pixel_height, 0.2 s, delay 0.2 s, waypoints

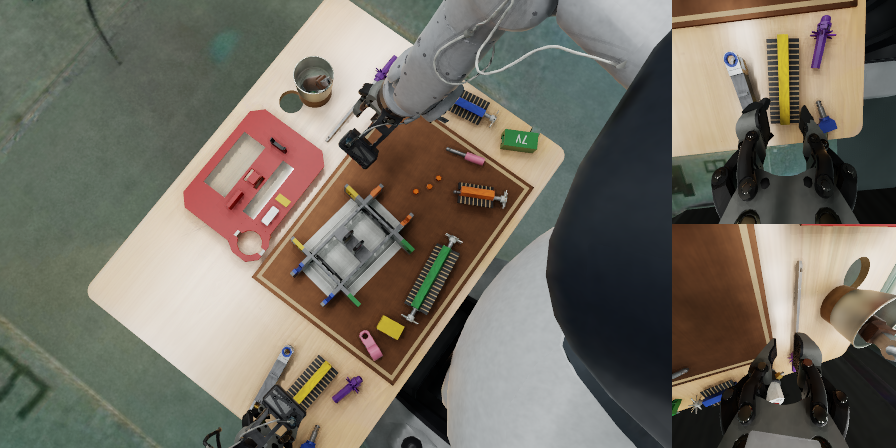R 65 1049 406, -29 94 16, -74 -33 59, 22. L -88 1054 -157, 39 82 43, 74 0 -67, 36. Camera 1109, 0 98 17, 100 0 0

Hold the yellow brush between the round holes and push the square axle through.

R371100052502500501499 L286413056500500500501
